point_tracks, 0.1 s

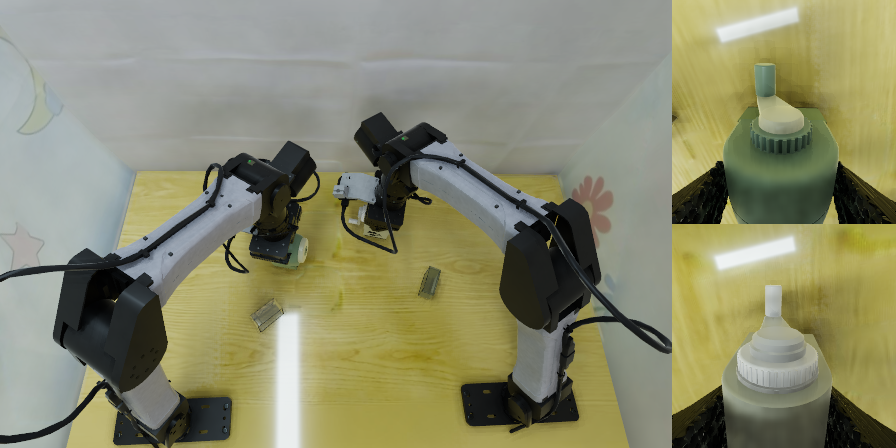R 85 -14 816, -12 39 91, 20 -89 41, 49. L -103 38 778, 2 39 92, 21 -90 38, 62. Camera 807, 0 -41 -91
0: (393.7, 188.9, 0.706)
1: (375.8, 232.4, 0.802)
2: (381.2, 202.1, 0.830)
10: (271.9, 218.9, 0.667)
11: (287.4, 224.8, 0.793)
12: (276.4, 264.2, 0.762)

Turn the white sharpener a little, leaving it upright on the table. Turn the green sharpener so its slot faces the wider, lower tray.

0: (393.7, 188.9, 0.706)
1: (377.5, 222.8, 0.810)
2: (379.6, 211.2, 0.821)
10: (272.6, 220.2, 0.675)
11: (283.3, 236.9, 0.793)
12: (278.3, 256.0, 0.776)
